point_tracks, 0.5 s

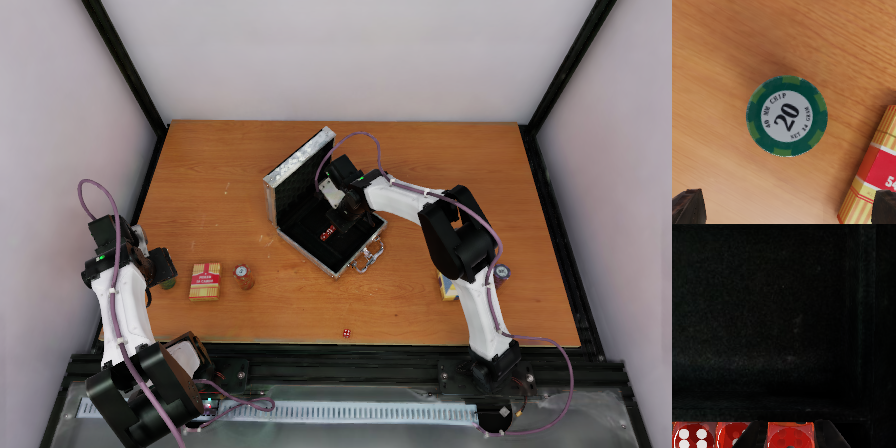R 7 -10 1063, -27 27 92, 67 -64 38, 14. L -404 110 894, -18 16 97, 88 -41 23, 58. Camera 934, -1 -52 -85
0: (352.6, 205.8, 0.952)
1: (334.2, 224.3, 1.056)
2: (342.8, 216.0, 1.069)
10: (136.7, 271.1, 0.778)
11: (170.1, 266.2, 0.904)
12: (135.1, 281.8, 0.885)

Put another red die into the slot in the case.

0: (351.4, 207.6, 0.947)
1: (334.8, 224.9, 1.054)
2: (339.8, 220.1, 1.062)
10: (136.7, 271.1, 0.778)
11: (170.3, 266.2, 0.904)
12: (135.0, 281.8, 0.885)
